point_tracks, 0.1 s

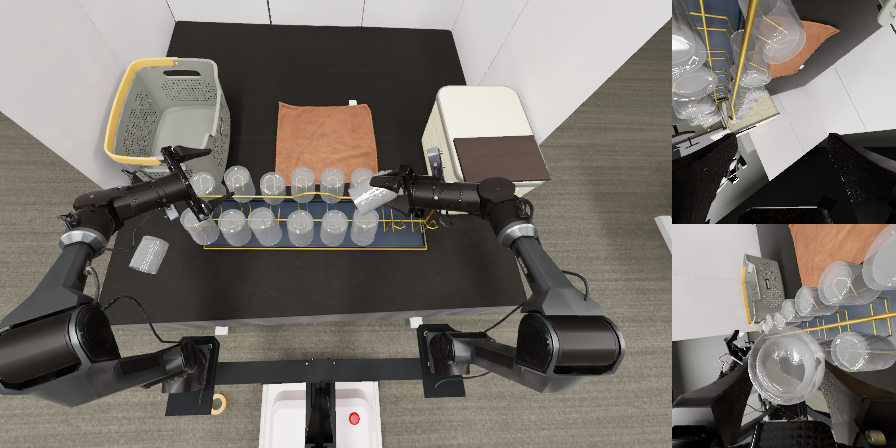R 100 -73 660, -85 -12 52, 39 50 77, 66. L -264 -109 663, 68 -40 62, -44 -89 -10, 97. Camera 850, 4 -40 -92
0: (437.2, 195.0, 0.598)
1: (375.8, 178.9, 0.627)
2: (386.6, 201.8, 0.693)
10: (160.3, 193.1, 0.589)
11: (203.7, 150.2, 0.657)
12: (229.4, 198.5, 0.668)

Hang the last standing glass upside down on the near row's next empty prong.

0: (439.8, 195.8, 0.597)
1: (378.7, 183.4, 0.633)
2: (390.1, 200.1, 0.692)
10: (148.1, 197.7, 0.598)
11: (187.7, 155.0, 0.673)
12: (217.1, 199.9, 0.682)
